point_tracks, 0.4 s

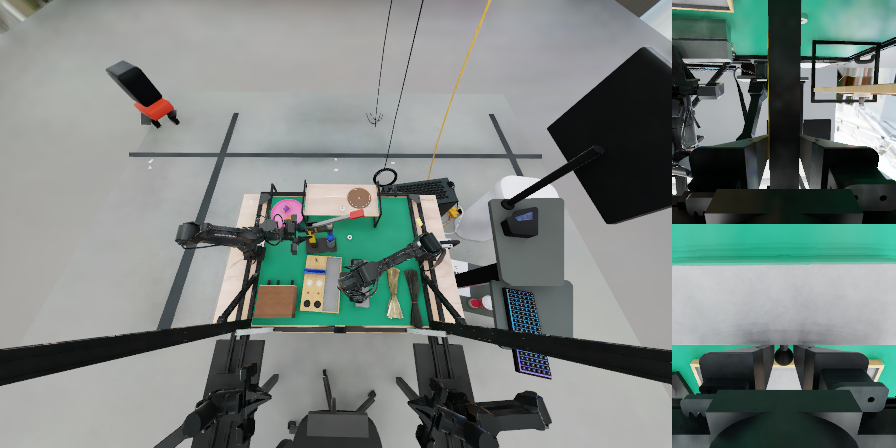R 84 283 917, -16 40 90, -6 91 -42, 17. L -122 48 892, 98 0 21, -9 -91 41, 25. Camera 1024, 0 -41 -91
0: (360.1, 278.5, 0.809)
1: (353.3, 278.0, 0.925)
2: (353.1, 286.0, 0.909)
10: (284.0, 234.5, 0.867)
11: (310.1, 229.8, 0.901)
12: (310.4, 238.6, 0.883)

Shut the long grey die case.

0: (359.8, 278.5, 0.809)
1: (353.0, 276.5, 0.928)
2: (352.8, 287.7, 0.906)
10: (284.0, 234.5, 0.867)
11: (310.1, 231.0, 0.899)
12: (310.3, 237.3, 0.885)
